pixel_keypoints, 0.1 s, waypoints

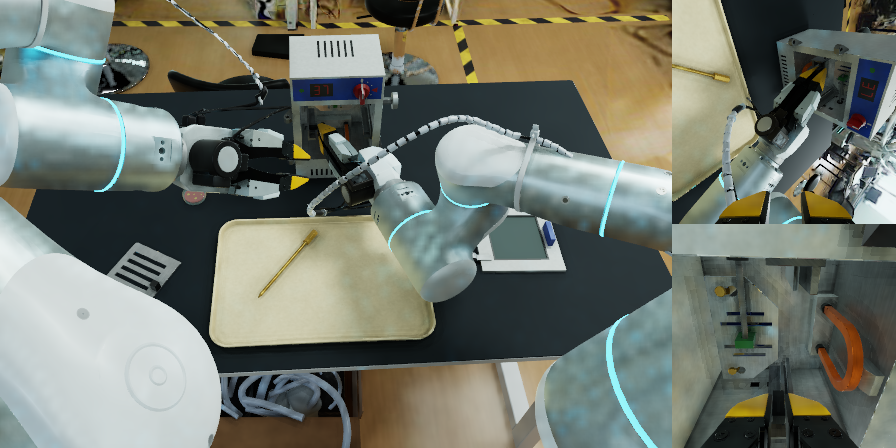R -26 -176 1080, -41 -71 57, -1 62 78, 9. L -49 -80 813, 63 0 77, 9 -99 -8, 22. Camera 857, 1 -62 -79

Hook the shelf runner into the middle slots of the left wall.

R509423497483354501484366495 L402407500467394500465437500
